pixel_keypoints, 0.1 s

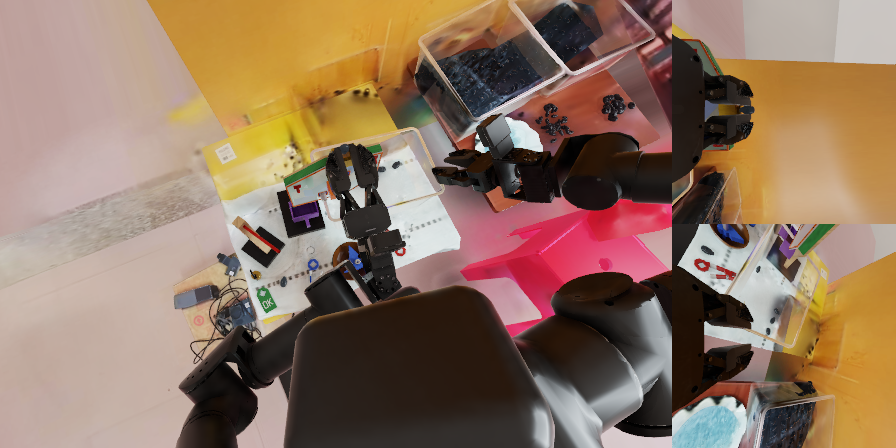R 271 -149 813, -43 -26 86, 75 -64 18, 29. L 18 -133 602, -27 -96 9, 96 -26 8, 16. Camera 900, 1 -27 -96

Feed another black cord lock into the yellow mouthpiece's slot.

R645420500599422499614402501 L528485503516393502505397504
